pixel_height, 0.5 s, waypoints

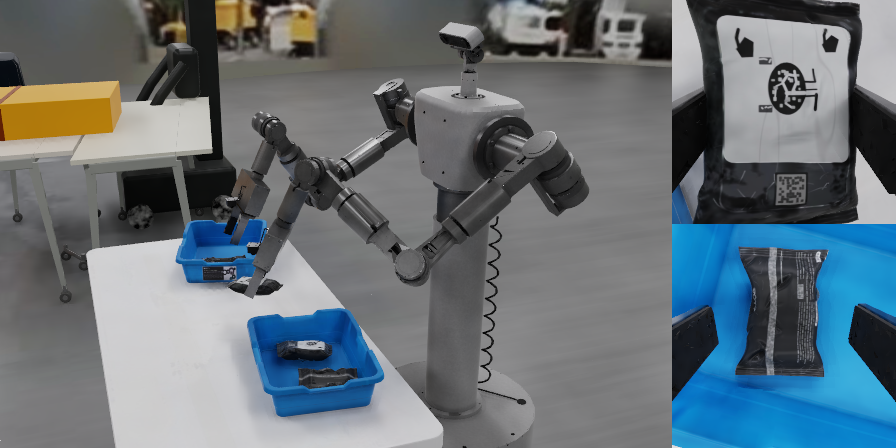R -289 775 2035, -40 91 -14, -33 0 94, 74. L -195 779 1705, -41 91 5, 14 1 99, 66. Base. Camera 881, 0 34 94, 100 0 0

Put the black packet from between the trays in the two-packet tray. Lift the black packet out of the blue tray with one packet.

R232242085500500500520 L254286102500500500494 B500500500
